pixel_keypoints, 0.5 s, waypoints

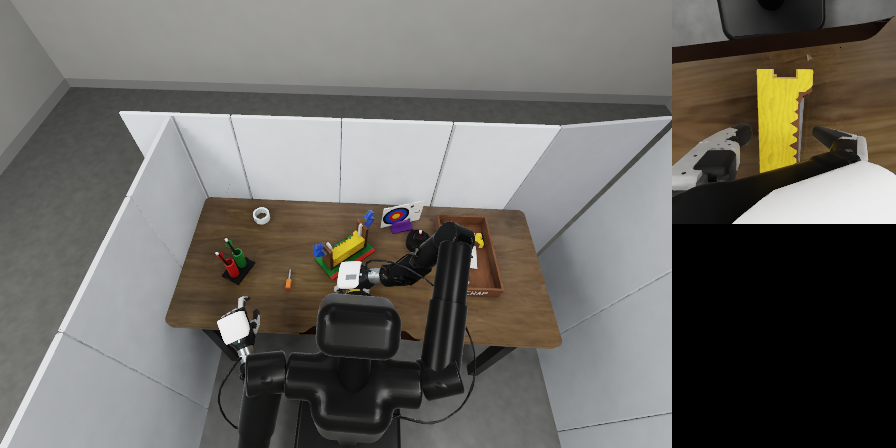R 53 242 1238, 0 63 78, -99 -14 10, 59, tips -5 100 187, -5 178 181, -14 122 115, -33 124 111, -52 127 109. L -278 269 1181, 17 -41 89, -43 -85 -31, 40, tips 10 112 182, 8 171 178, 17 124 115, 36 124 110, 55 128 108. Camera 1253, -1 -57 -82

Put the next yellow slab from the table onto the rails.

R518578502529607502504601503t500501500i500498500 L401658501411609500422634502t500502500i500499500
